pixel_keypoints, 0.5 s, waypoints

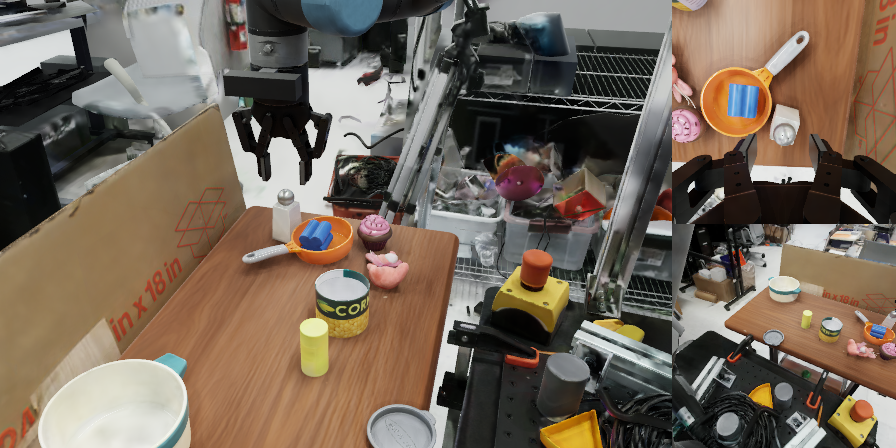R -73 -76 827, 0 86 50, -97 -11 20, 47. Camera 461, 0 -86 -50

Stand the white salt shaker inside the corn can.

R445330522473452520426444520
